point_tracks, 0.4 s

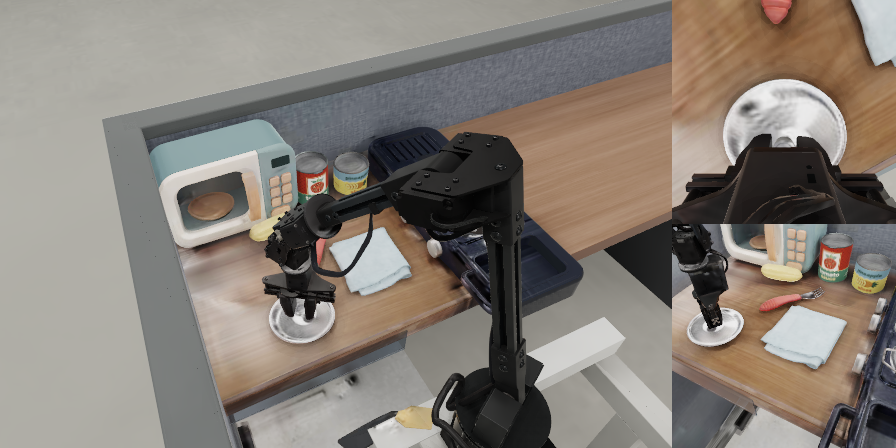R -50 119 721, 1 72 70, 99 11 -13, 16. Camera 621, 0 -71 -71
0: (295.1, 250.1, 0.637)
1: (288.5, 305.8, 0.723)
2: (313.4, 309.1, 0.718)

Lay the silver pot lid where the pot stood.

0: (295.1, 241.3, 0.626)
1: (291.8, 298.2, 0.713)
2: (305.7, 300.2, 0.710)
